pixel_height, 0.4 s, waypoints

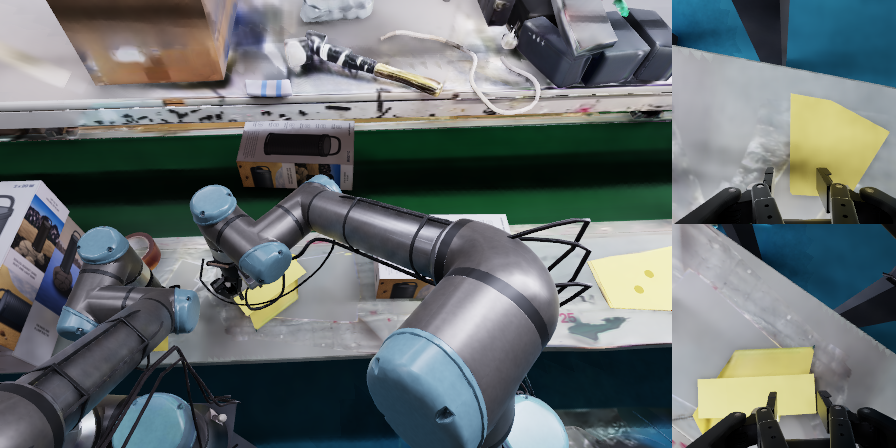R -200 869 405, 3 100 -4, -77 0 -64, 44. L -418 938 377, 0 100 0, -97 0 -23, 44. Camera 972, 0 83 56, 100 0 0

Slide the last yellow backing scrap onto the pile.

R260279120501504502499 L162312034500500500501
